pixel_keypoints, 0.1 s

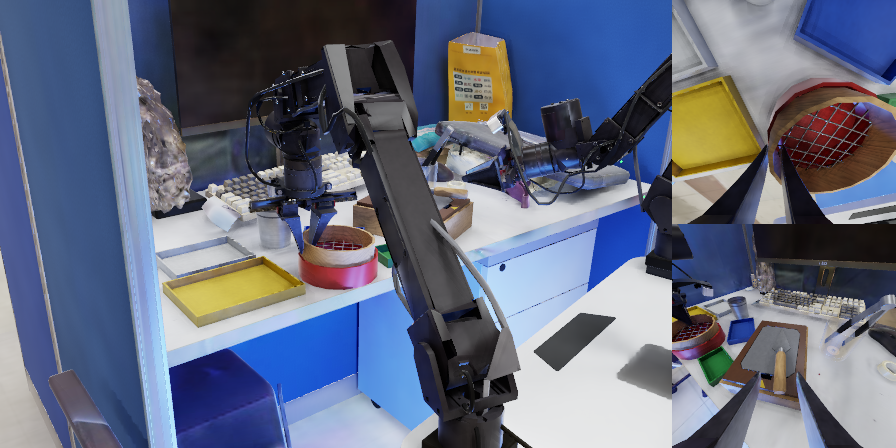R 246 -88 1172, -89 17 43, 36 -33 87, 41. L -48 35 1009, 1 93 36, 95 -12 30, 15. Camera 450, 0 -93 -36

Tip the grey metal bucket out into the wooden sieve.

R700407500631436498637420502 L472424502486530502461536501
